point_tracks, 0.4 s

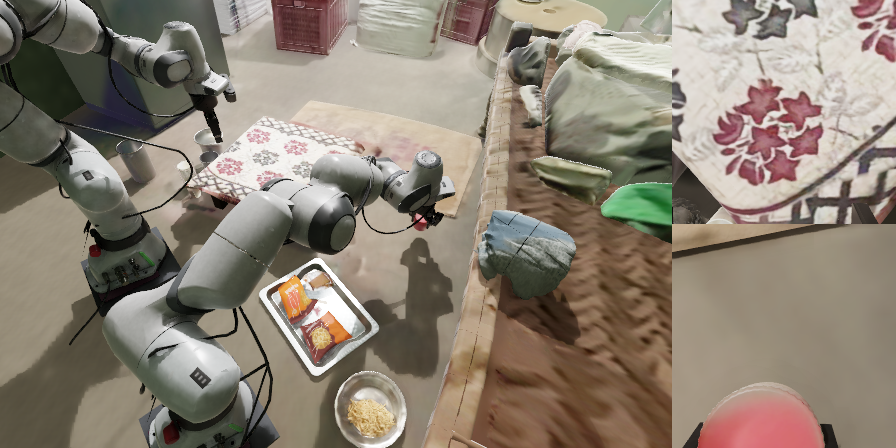R 299 -8 1245, 16 47 87, 82 43 -38, 53. L -402 -301 1200, 3 63 78, 41 70 -58, 86. Camera 1008, 0 -66 -75
0: (423.0, 203.9, 1.141)
1: (411.8, 217.4, 1.259)
2: (430.8, 226.3, 1.231)
10: (205.7, 103.2, 1.106)
11: (220.5, 143.8, 1.169)
12: (213.8, 126.3, 1.231)

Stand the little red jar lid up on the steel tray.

0: (399.6, 215.1, 1.070)
1: (393.6, 229.0, 1.186)
2: (408.3, 237.5, 1.161)
10: (200.8, 97.8, 1.123)
11: (213.6, 138.8, 1.181)
12: (208.8, 122.1, 1.246)
